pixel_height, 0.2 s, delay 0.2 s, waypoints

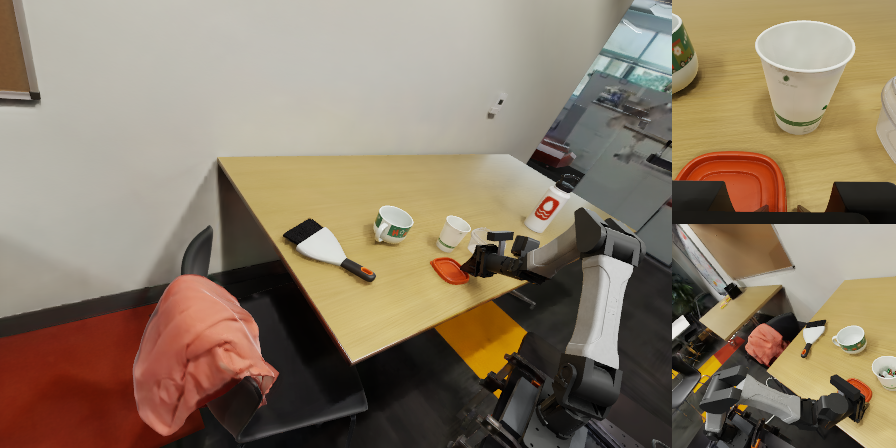R 639 626 854, -37 50 78, 91 1 42, 25. Camera 645, 17 55 82, 96 -29 0

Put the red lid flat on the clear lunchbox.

R466269017499500499475
